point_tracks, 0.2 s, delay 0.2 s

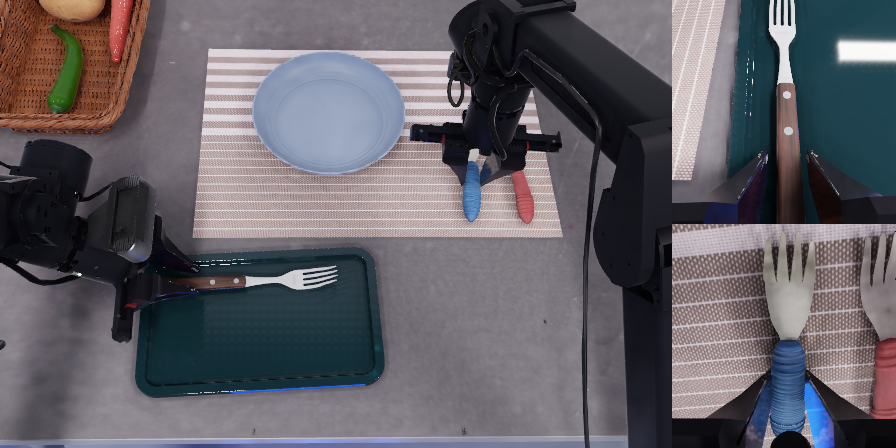R 170 -56 809, -3 55 84, 100 9 -2, 21. L -166 63 730, 69 30 66, 7 88 -47, 25. Camera 699, 3 -47 -88
0: (494.6, 112.4, 0.708)
1: (456.1, 177.5, 0.809)
2: (488.7, 180.2, 0.808)
10: (88.2, 250.1, 0.651)
11: (187.6, 298.2, 0.719)
12: (189.1, 261.6, 0.741)

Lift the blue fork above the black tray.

0: (497.5, 103.1, 0.693)
1: (465.8, 171.2, 0.794)
2: (482.2, 172.7, 0.794)
10: (79.2, 244.4, 0.639)
11: (180.8, 293.9, 0.708)
12: (182.6, 257.4, 0.729)
